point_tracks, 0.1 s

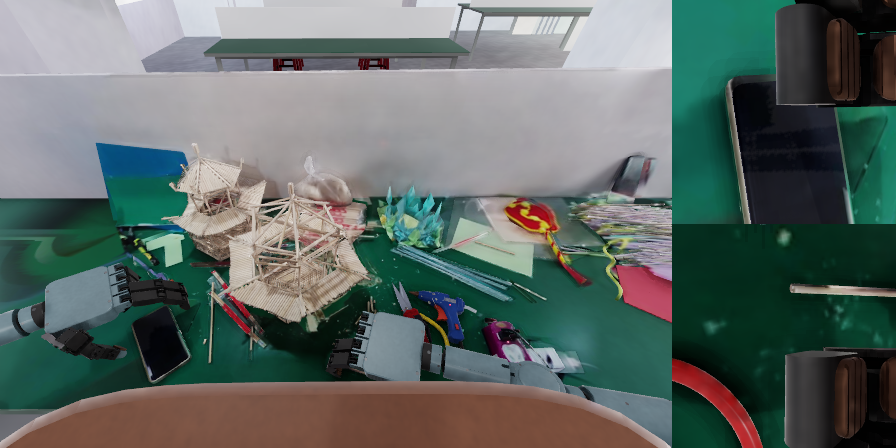R 56 301 528, 7 78 63, 73 39 -56, 73, tips -75 -65 114, -94 -151 119, -69 -161 116, -14 -82 62, 5 -92 54. L -395 209 554, -1 74 68, 57 -55 61, 118, tips -79 56 118, -106 188 105, -81 201 100, -12 82 61, 8 91 52. Base. Camera 600, 0 -72 -70
0: (365.2, 349.5, 0.453)
1: (347.2, 363.4, 0.554)
2: (384.9, 397.6, 0.502)
3: (-0.075, -0.065, 0.114)
4: (-0.094, -0.151, 0.119)
5: (-0.069, -0.161, 0.116)
6: (-0.014, -0.082, 0.062)
7: (0.005, -0.092, 0.054)
10: (109.1, 293.2, 0.473)
11: (173.4, 302.0, 0.596)
12: (104.4, 355.3, 0.512)
13: (-0.079, 0.056, 0.118)
14: (-0.106, 0.188, 0.105)
15: (-0.081, 0.201, 0.100)
16: (-0.012, 0.082, 0.061)
17: (0.008, 0.091, 0.052)
base: (0.000, 0.000, 0.000)

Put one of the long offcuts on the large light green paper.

0: (366.5, 350.3, 0.452)
1: (348.2, 364.0, 0.553)
2: (386.0, 398.3, 0.501)
10: (109.1, 293.3, 0.473)
11: (173.9, 301.6, 0.597)
12: (103.8, 355.8, 0.511)
14: (-0.105, 0.187, 0.105)
15: (-0.081, 0.200, 0.101)
17: (0.008, 0.091, 0.053)
